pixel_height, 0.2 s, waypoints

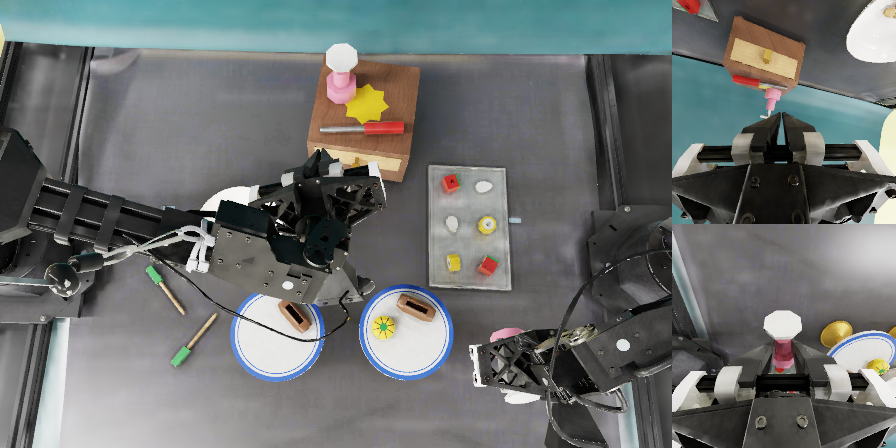R 226 682 24, -2 100 2, -100 -2 -5, 21. L -22 607 273, 3 58 81, -97 22 -12, 0. Camera 787, -1 96 29, 100 1 0

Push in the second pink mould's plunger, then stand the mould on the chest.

R512375121484505502479 L312184193488501489500
